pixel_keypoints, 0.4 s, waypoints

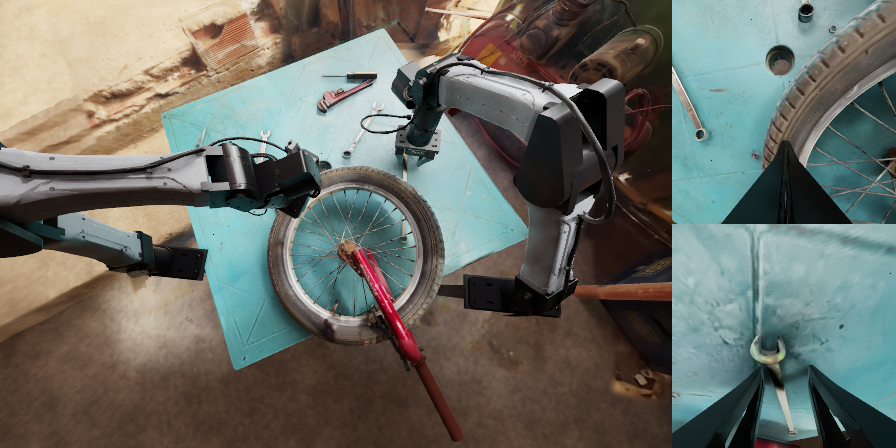R 198 -171 668, 3 38 92, 98 16 -10, 47. L -92 -69 584, 19 -9 98, 87 48 -12, 0. Camera 632, -5 -24 -97

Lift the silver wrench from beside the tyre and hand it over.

R585365485562412486583415489 L440457511466463509459457509
